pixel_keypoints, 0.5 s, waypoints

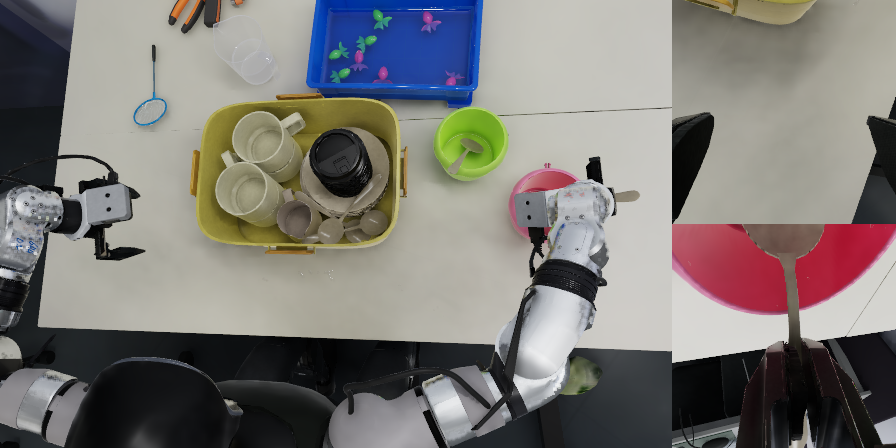R 375 -35 704, 55 -10 83, -14 -99 -2, 9. L -313 0 760, 51 9 86, 18 96 -21, 83. Camera 874, -18 -16 -97

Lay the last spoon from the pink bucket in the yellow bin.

R746445387732450426732428423 L226488500305550500299452501
